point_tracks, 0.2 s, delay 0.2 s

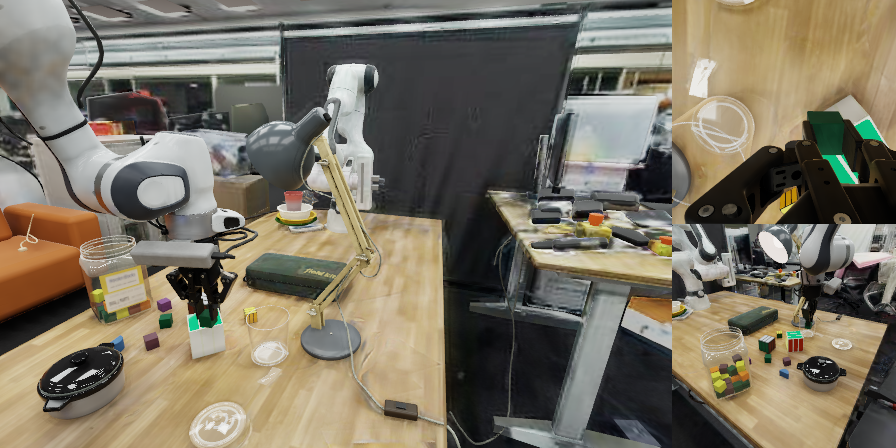R -256 176 655, 0 95 31, -99 -4 14, 25. Camera 493, 2 -95 -30
0: (199.2, 256.8, 0.618)
1: (217.6, 313.4, 0.652)
2: (196.3, 311.6, 0.658)

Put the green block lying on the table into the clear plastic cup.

0: (232.5, 243.6, 0.623)
1: (242.2, 300.0, 0.659)
2: (232.5, 299.1, 0.661)
